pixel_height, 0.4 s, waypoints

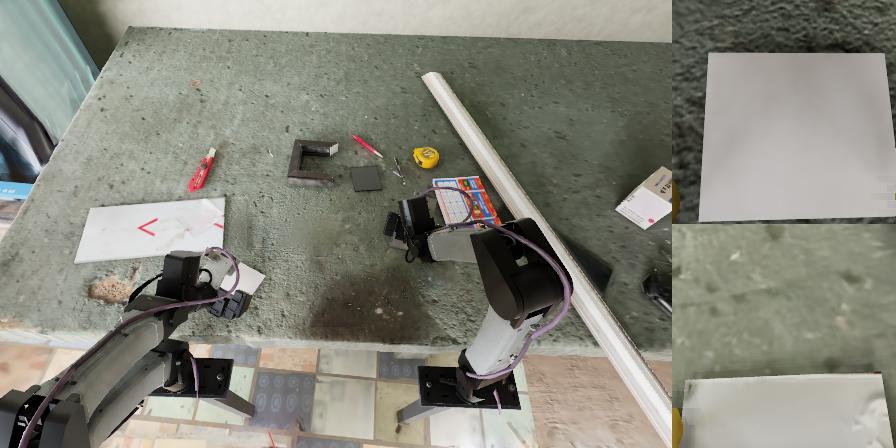R 224 820 513, 14 73 67, 97 4 -25, 94. L -241 817 332, 33 79 51, 88 -6 -48, 94. Camera 835, 2 84 53, 100 -2 0

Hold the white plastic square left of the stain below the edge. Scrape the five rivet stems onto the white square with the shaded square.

R412226016500500500500
